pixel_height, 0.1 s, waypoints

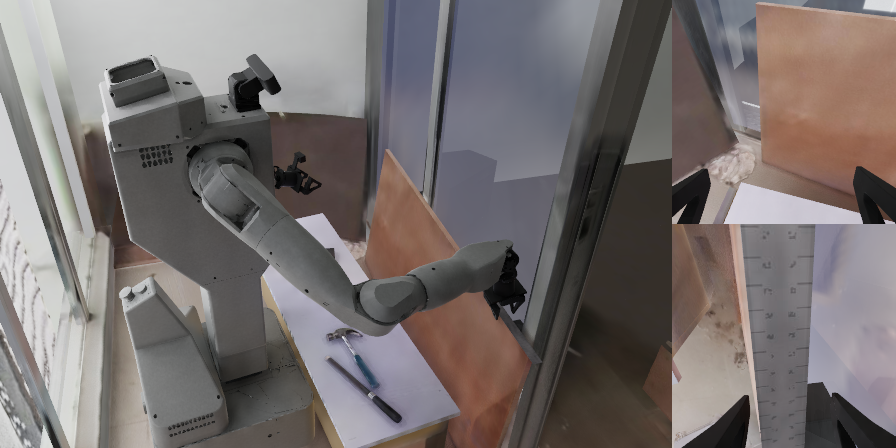R 477 1182 1282, 17 99 4, 96 -17 24, 50. L -92 1170 2005, 76 36 54, 57 0 -82, 89. Camera 1402, 0 56 83, 100 0 0

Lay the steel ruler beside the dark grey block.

R503314215500500500450 L312180232500500500500
